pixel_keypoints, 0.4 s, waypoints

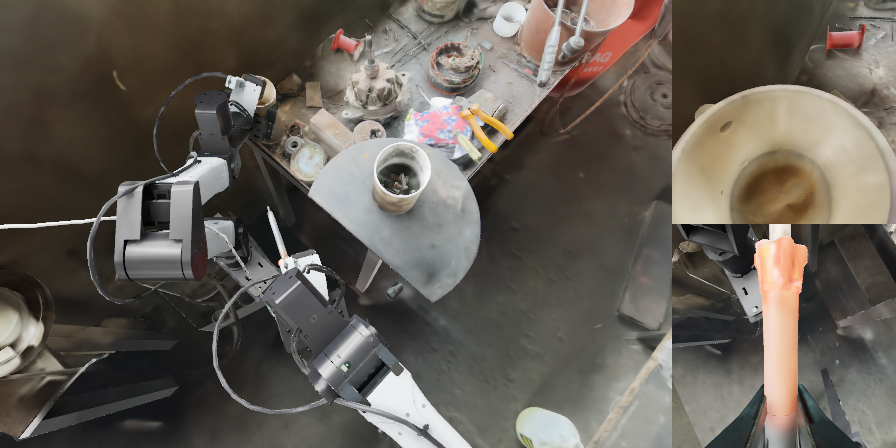R -58 138 652, -31 -4 95, 92 -27 29, 18. L -173 -271 863, 27 -71 65, 93 37 2, 79. Camera 849, 0 -29 -96

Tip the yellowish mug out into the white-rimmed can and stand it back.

R485654500459627503472619497 L403377540448345529414325543
